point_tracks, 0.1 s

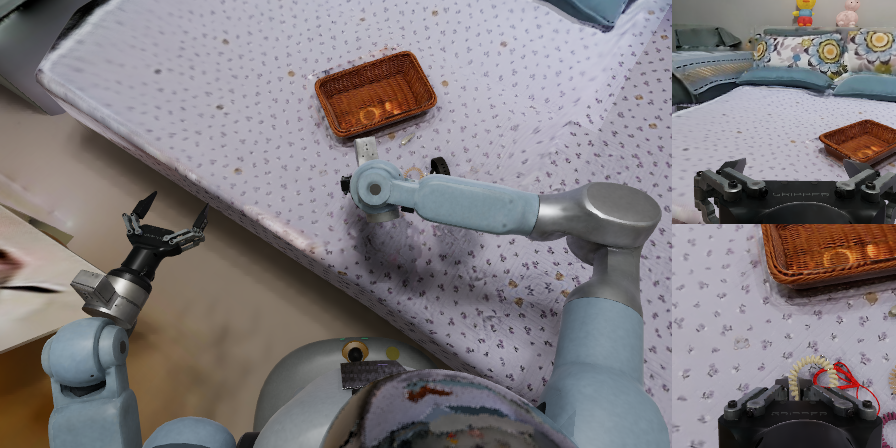R 48 -105 952, -8 -14 99, 98 -17 6, 11. L -286 -51 718, 25 -80 55, 97 23 -11, 104. Camera 926, 0 -33 -94
0: (362.8, 182.8, 0.833)
1: (349.5, 182.3, 0.951)
2: (361.6, 180.3, 0.953)
10: (149.6, 250.4, 0.652)
11: (213.7, 204.1, 0.712)
12: (152.4, 189.6, 0.725)

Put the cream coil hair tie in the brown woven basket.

0: (363.6, 177.7, 0.832)
1: (352.4, 177.7, 0.950)
2: (360.4, 176.4, 0.951)
